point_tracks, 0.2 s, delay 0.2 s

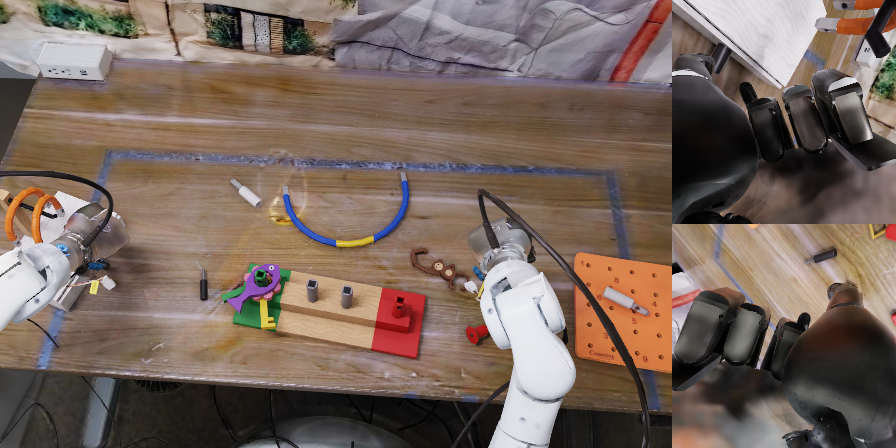R 254 73 1073, 24 42 88, -4 90 -42, 33, tips -2 -140 244, -2 -184 245, 9 -146 145, 33 -145 138, 48 -147 128. L -421 60 1178, -46 28 84, 39 -79 47, 33, tips -38 148 232, -37 189 232, -13 155 133, 7 158 128, 24 168 121. Camera 1105, 0 -52 -86
0: (489.2, 239.4, 0.968)
1: (490.8, 253.9, 1.084)
2: (492.7, 284.2, 1.062)
3: (-0.002, -0.140, 0.244)
4: (-0.002, -0.184, 0.245)
5: (0.009, -0.146, 0.145)
6: (0.033, -0.145, 0.138)
7: (0.048, -0.147, 0.128)
10: (112.0, 240.3, 1.077)
11: (108.4, 245.6, 1.190)
12: (92.0, 269.8, 1.165)
13: (-0.038, 0.148, 0.232)
14: (-0.037, 0.189, 0.232)
15: (-0.013, 0.155, 0.133)
16: (0.007, 0.158, 0.128)
17: (0.024, 0.168, 0.121)

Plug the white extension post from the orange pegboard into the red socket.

0: (528.3, 238.9, 0.978)
1: (524.5, 254.7, 1.095)
2: (523.4, 286.2, 1.071)
3: (-0.001, -0.141, 0.244)
4: (-0.002, -0.183, 0.244)
10: (111.9, 240.3, 1.077)
11: (108.8, 245.0, 1.191)
12: (91.5, 270.4, 1.165)
14: (-0.037, 0.189, 0.231)
